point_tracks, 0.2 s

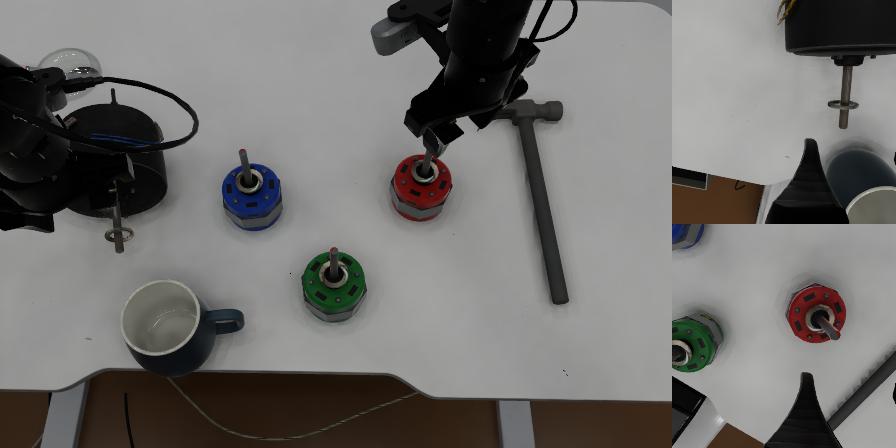R 121 -96 625, -3 42 91, 80 -53 28, 55. L -256 -13 613, -2 33 94, 97 -23 10, 55. Camera 685, 1 -45 -89
0: (486.3, 48.2, 0.517)
1: (427.8, 147.1, 0.615)
2: (483.4, 111.1, 0.636)
10: (22.5, 158.7, 0.500)
11: (115.9, 202.7, 0.617)
12: (39.1, 219.8, 0.609)

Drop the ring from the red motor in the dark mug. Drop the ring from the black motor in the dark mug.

0: (473.8, 46.3, 0.527)
1: (421.8, 145.9, 0.625)
2: (474.8, 108.8, 0.646)
10: (37.9, 157.9, 0.511)
11: (126.1, 202.3, 0.628)
12: (51.8, 218.8, 0.620)
